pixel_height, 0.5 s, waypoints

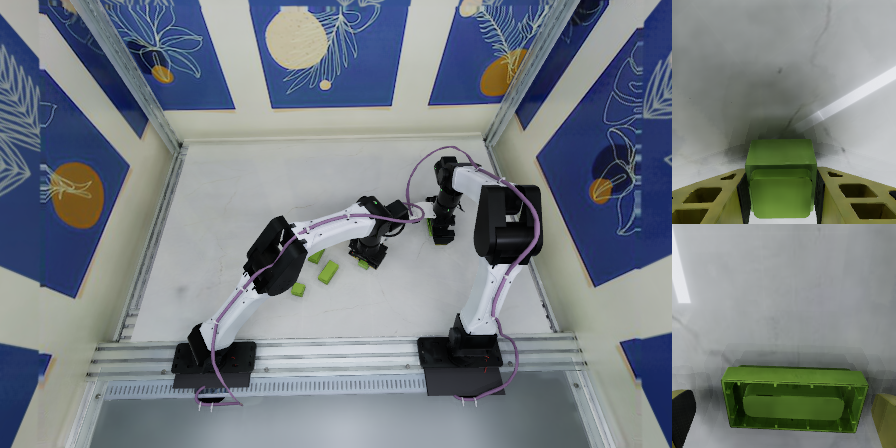R 298 837 482, 1 100 -3, 0 3 100, 91. L 76 831 368, -1 100 -1, 84 0 -54, 31. Camera 851, -1 86 51, 100 1 0

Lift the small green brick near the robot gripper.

R437222037504499509501 L365261020499500501493
